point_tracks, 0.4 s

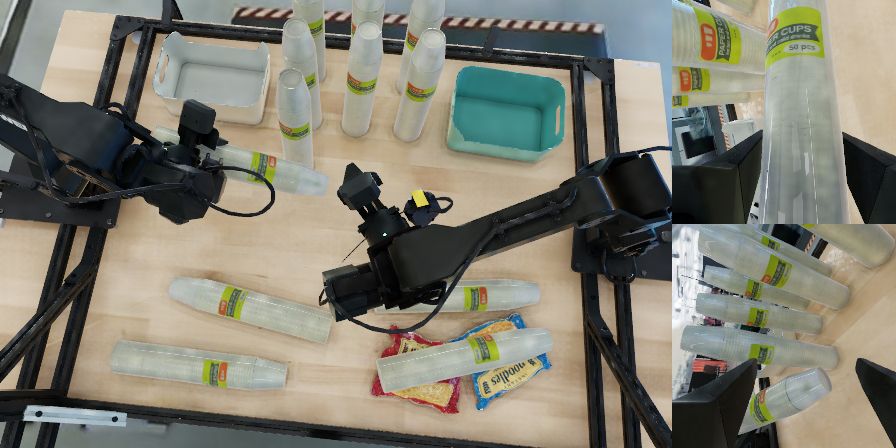R 38 -56 768, -29 -70 66, 42 52 74, 73. L -184 -102 801, 41 -23 88, -33 87 37, 49. Camera 891, 1 -31 -95
0: (390.7, 245.1, 0.690)
1: (349.1, 167.4, 0.734)
2: (373.5, 203.4, 0.803)
10: (161.8, 168.2, 0.695)
11: (211.3, 178.3, 0.814)
12: (222.2, 137.1, 0.788)

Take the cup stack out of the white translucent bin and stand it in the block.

0: (380.2, 262.5, 0.671)
1: (338.0, 178.9, 0.707)
2: (343.2, 222.3, 0.780)
10: (199.6, 221.3, 0.718)
11: (258.6, 185.1, 0.800)
12: (255.5, 169.3, 0.781)
